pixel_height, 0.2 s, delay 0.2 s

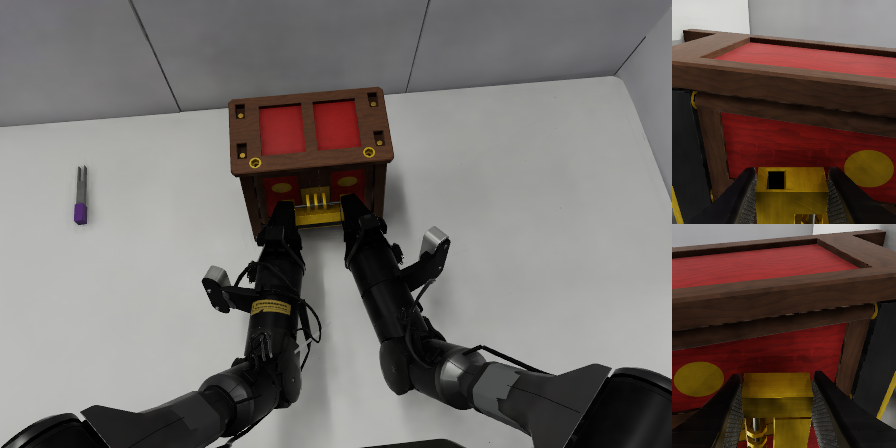R 25 629 269, -30 24 92, 3 97 -24, 36. L -65 629 257, 4 23 97, -3 -97 24, 36. Camera 760, 0 93 37, 100 -1 0

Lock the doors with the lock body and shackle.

R358210130500503500464 L283219131499498500464
